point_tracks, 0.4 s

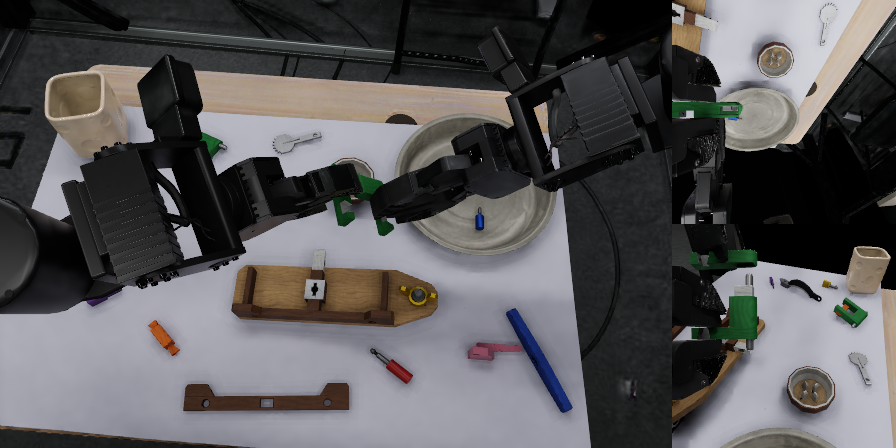R 63 -17 644, -73 34 59, 66 12 74, 12. L -1 -35 590, 58 -12 80, 73 -35 -58, 15. Camera 759, 0 -41 -91
0: (478.2, 169.3, 0.573)
1: (380.8, 207.7, 0.632)
2: (396.6, 211.5, 0.656)
10: (258.6, 201.4, 0.493)
11: (347.7, 185.5, 0.579)
12: (323.8, 198.0, 0.600)

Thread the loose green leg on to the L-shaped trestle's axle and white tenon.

0: (477.9, 169.4, 0.573)
1: (383.7, 208.5, 0.637)
2: (393.5, 210.9, 0.652)
10: (261.8, 202.8, 0.496)
11: (344.7, 189.6, 0.587)
12: (331.3, 196.6, 0.598)
